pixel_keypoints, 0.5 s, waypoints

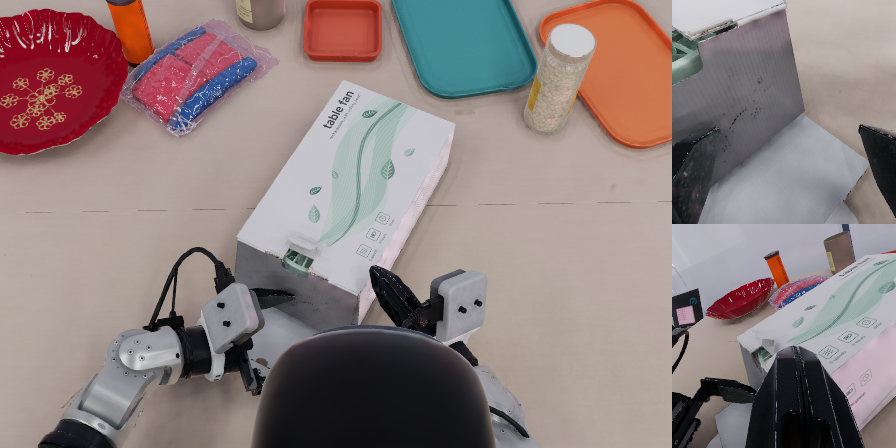R 43 52 777, -54 -71 45, 79 -24 57, 0. L -41 115 834, 89 -10 45, 34 81 -47, 80. Camera 815, 1 -53 -85

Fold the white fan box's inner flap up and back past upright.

R612725497530586496548576499 L364673522487714507461588513
